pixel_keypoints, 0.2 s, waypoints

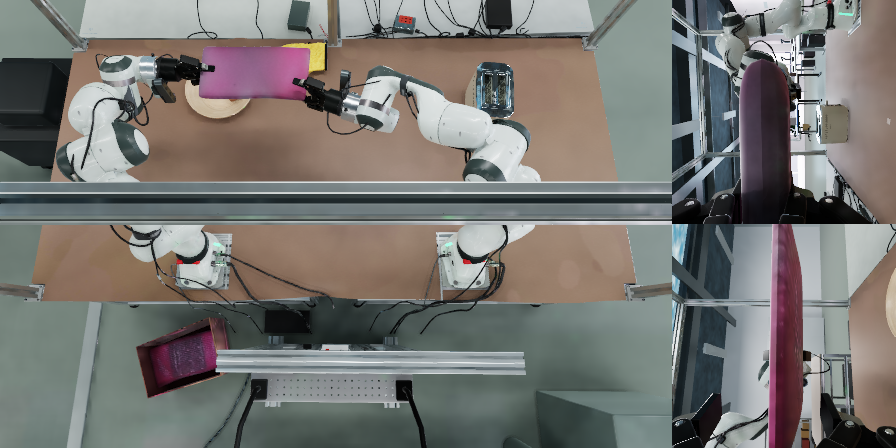R -136 -446 1334, -94 -34 7, -2 24 97, 82. L -414 -511 1364, 100 5 0, -1 24 97, 32. Camera 2358, 0 -25 -97

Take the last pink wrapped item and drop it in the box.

R506322502471290500473319507 L325270494362277484360272507
